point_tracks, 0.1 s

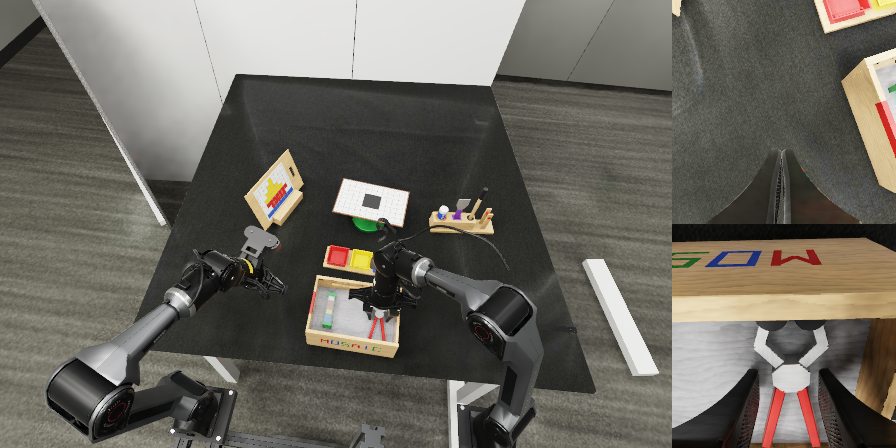R 110 231 979, -4 71 70, 99 14 -8, 36. L -165 119 898, 20 17 97, 89 39 -25, 0. Camera 999, 2 -57 -82
0: (385.2, 286.3, 0.894)
1: (368.0, 312.5, 0.981)
2: (389.8, 315.8, 0.977)
10: (243.3, 272.5, 0.782)
11: (269.1, 276.5, 0.895)
12: (261.9, 272.9, 0.900)

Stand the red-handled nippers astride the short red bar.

0: (386.3, 286.2, 0.897)
1: (368.9, 312.1, 0.984)
2: (390.4, 315.4, 0.980)
10: (243.3, 272.6, 0.782)
11: (269.1, 276.6, 0.895)
12: (261.9, 273.0, 0.900)
